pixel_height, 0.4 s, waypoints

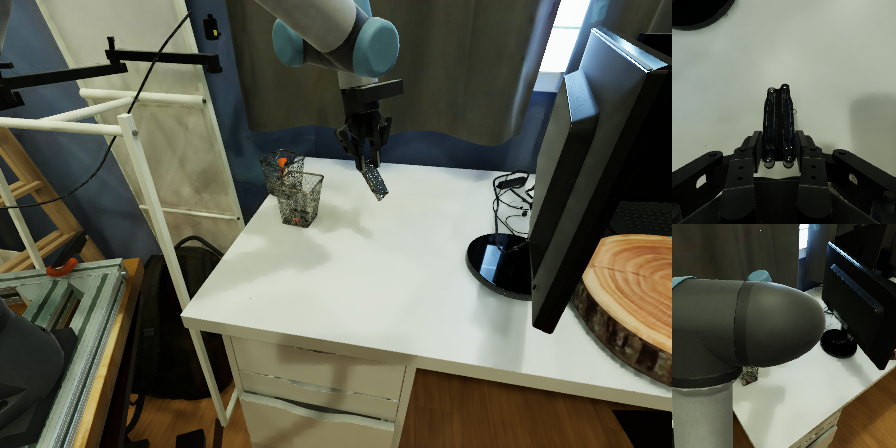R 72 302 696, 17 98 -14, -84 6 -55, 30. Camera 480, 0 56 83, 100 -1 0

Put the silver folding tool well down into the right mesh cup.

R296137210542511532470
